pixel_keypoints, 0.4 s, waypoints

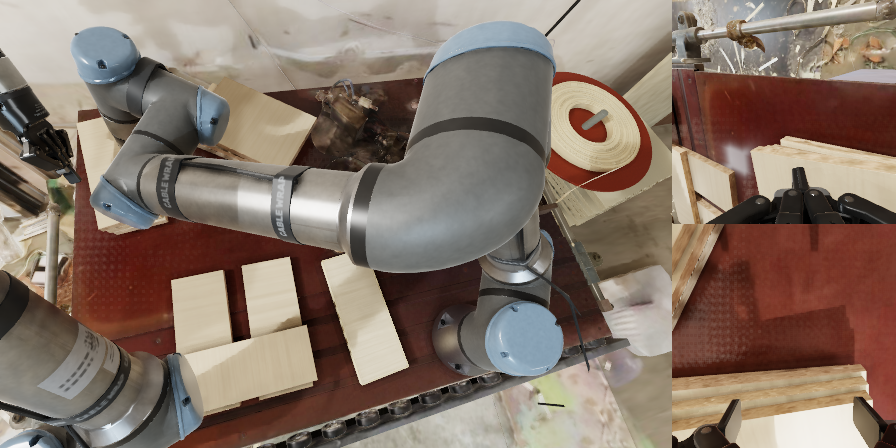R -389 -110 684, -30 36 88, 21 93 -30, 88. L -535 -94 646, 20 77 61, -24 -57 79, 0. Camera 747, 11 -34 -93

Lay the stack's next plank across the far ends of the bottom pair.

R300353514311375509317438512 L181335499234416501230422502
